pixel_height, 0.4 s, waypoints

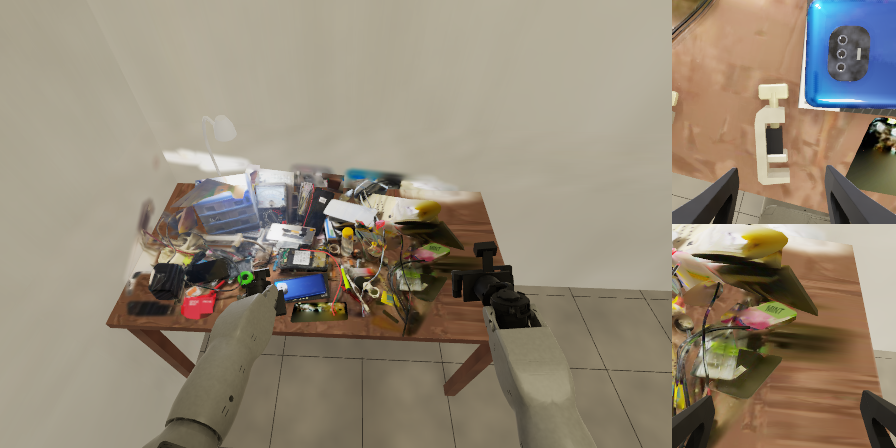R 345 720 444, 7 60 80, 99 -14 2, 89. L -199 920 439, -6 96 28, 98 0 22, 54. Base. Camera 973, 0 77 64, 100 0 0

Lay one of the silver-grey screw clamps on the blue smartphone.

R473273253500500500500 L268310044500498500501 B500500500
